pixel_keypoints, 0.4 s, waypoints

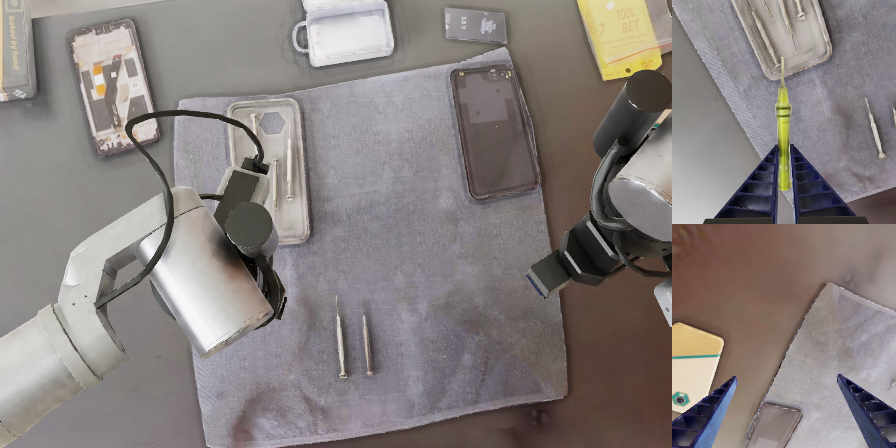R 253 40 1036, 1 38 93, -85 50 -19, 103. L -107 71 1069, 2 9 100, 96 29 -5, 13. Camera 1117, 0 -25 -97

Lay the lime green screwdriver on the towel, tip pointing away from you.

R782491500803512500701608500 L383688524403680523384683521
